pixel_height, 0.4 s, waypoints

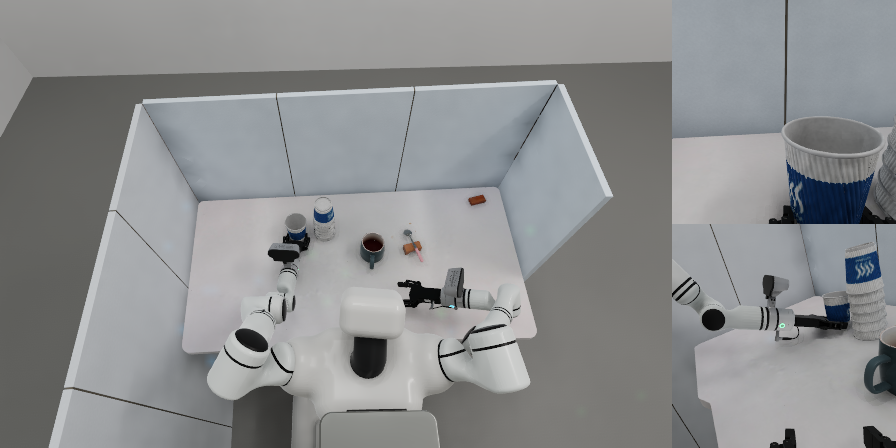R 180 1217 450, -88 40 24, 36 25 90, 62. L -165 1284 695, 5 41 91, 100 0 -6, 59. Camera 1299, -2 86 50, 100 2 0

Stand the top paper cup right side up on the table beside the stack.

L297236014500500500498
